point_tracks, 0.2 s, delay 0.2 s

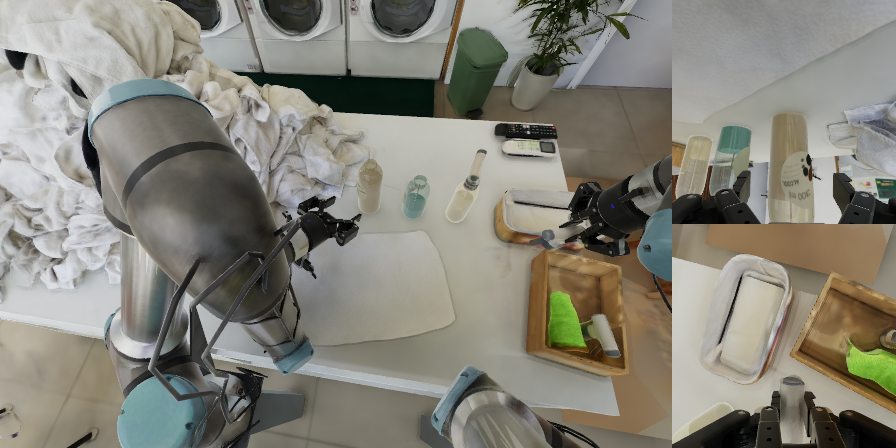R 451 15 604, 3 33 95, 14 93 -33, 23. L 25 -38 774, 62 -40 68, -75 -55 36, 77. Camera 767, -7 -48 -87
0: (623.3, 208.8, 0.490)
1: (567.2, 221.7, 0.611)
2: (575.7, 242.6, 0.597)
10: (313.5, 228.6, 0.692)
11: (331.4, 198.4, 0.791)
12: (361.4, 219.4, 0.756)

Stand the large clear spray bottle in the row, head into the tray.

0: (649.6, 259.2, 0.537)
1: (593.9, 265.1, 0.655)
2: (598.1, 274.6, 0.649)
10: (313.5, 228.6, 0.692)
11: (331.3, 198.2, 0.790)
12: (361.4, 219.3, 0.756)
